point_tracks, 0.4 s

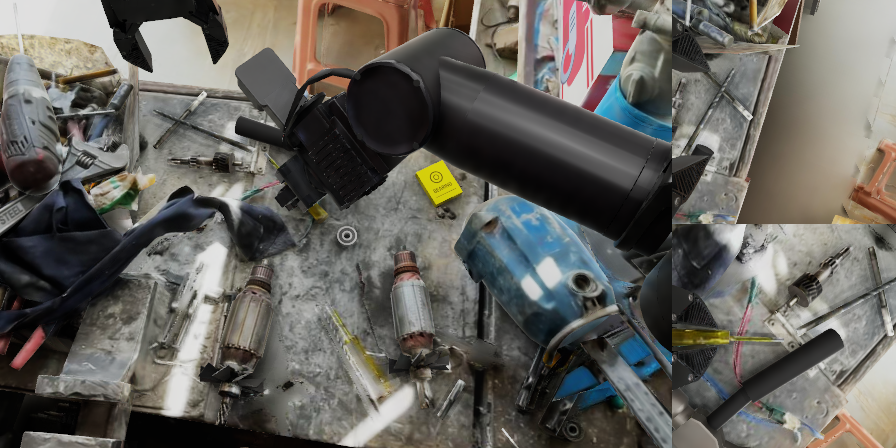R -48 -44 768, -21 12 97, 76 -60 24, 15. L -192 -206 723, -2 30 95, 99 -14 7, 74. Camera 725, 0 -37 -93
0: (315.6, 172.6, 0.652)
1: (289.7, 199.0, 0.764)
2: (310.3, 183.3, 0.772)
10: (155.4, -6.4, 0.609)
11: (220.0, 54.2, 0.726)
12: (144.0, 63.7, 0.720)

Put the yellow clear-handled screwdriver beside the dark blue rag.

0: (313.7, 174.7, 0.660)
1: (283.5, 203.4, 0.771)
2: (312.9, 181.6, 0.783)
10: (155.4, -6.2, 0.609)
11: (220.1, 54.3, 0.726)
12: (143.9, 63.8, 0.720)
